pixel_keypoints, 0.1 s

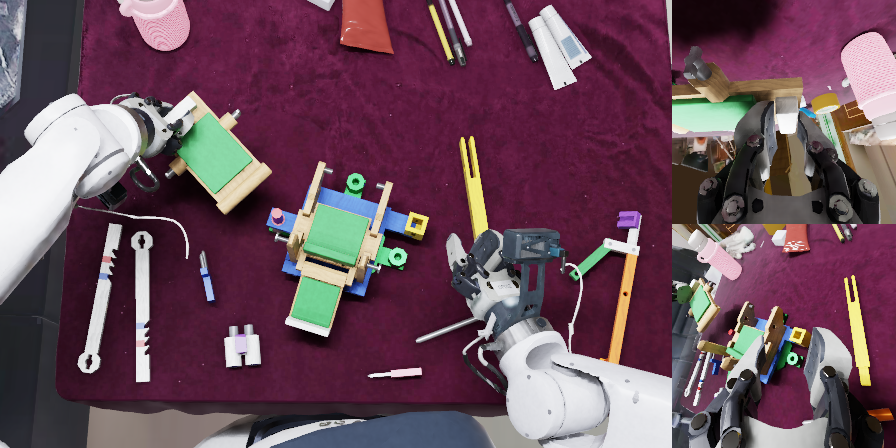R 168 23 1170, -35 -75 56, 85 -1 52, 39. L -225 -146 1240, 26 -24 93, -68 -74 -1, 19. Camera 1326, 0 -24 -97

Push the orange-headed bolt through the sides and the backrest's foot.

R674618493622512507651526506 L333345484373320483380339484
